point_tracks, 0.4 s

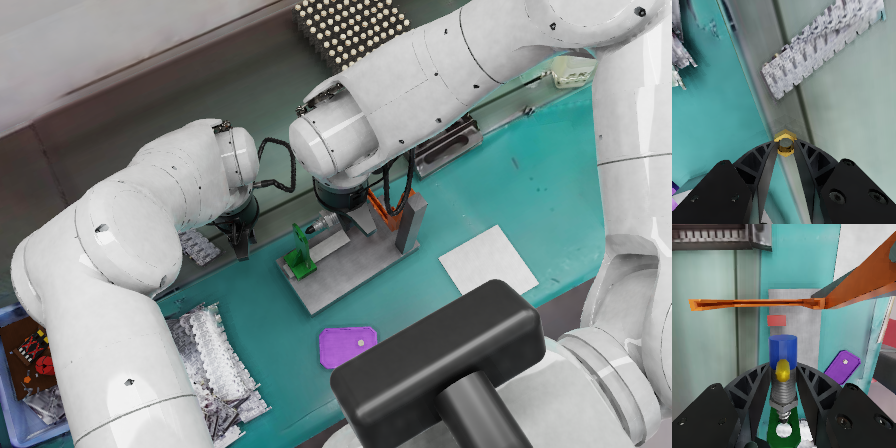R 1 -14 988, 1 35 94, 55 78 -29, 24. L -147 15 1101, 3 37 93, -21 -91 36, 25. Camera 1071, 0 -36 -93
0: (336.6, 181.2, 0.875)
1: (328.9, 202.8, 0.994)
2: (345.2, 226.1, 0.981)
10: (232.7, 204.2, 0.990)
11: (243.5, 220.7, 1.109)
12: (247.9, 245.7, 1.093)

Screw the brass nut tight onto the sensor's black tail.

0: (336.6, 181.3, 0.875)
1: (333.3, 209.3, 0.991)
2: (340.8, 220.0, 0.985)
10: (219.1, 198.9, 0.967)
11: (242.3, 219.9, 1.083)
12: (254.4, 230.5, 1.072)
